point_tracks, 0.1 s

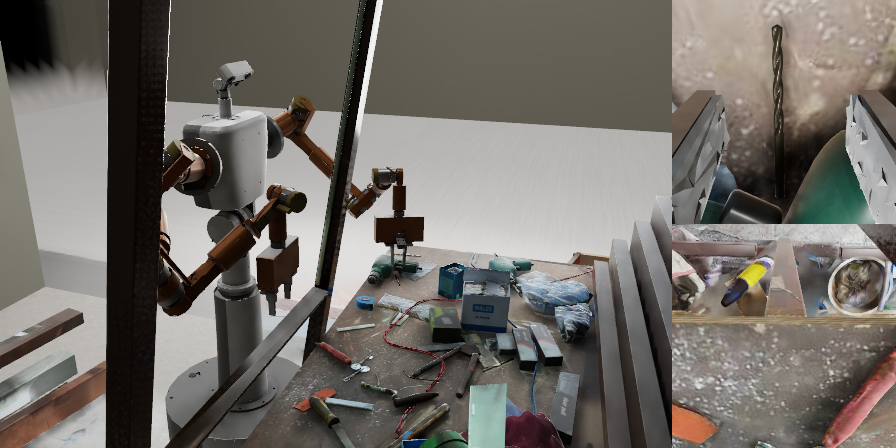R -139 194 1510, 0 94 34, 32 -33 89, 84. L 204 120 1987, 1 98 21, -100 3 -9, 28. Camera 875, 0 -94 -34
0: (278.6, 257.7, 1.469)
1: (271.5, 311.4, 1.464)
2: (288.3, 293.0, 1.556)
10: (398.9, 224.9, 1.962)
11: (391.0, 260.9, 1.985)
12: (405.5, 260.4, 1.989)

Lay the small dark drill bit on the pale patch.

10: (399.8, 229.4, 1.959)
11: (391.7, 264.8, 1.988)
12: (406.4, 264.2, 1.993)
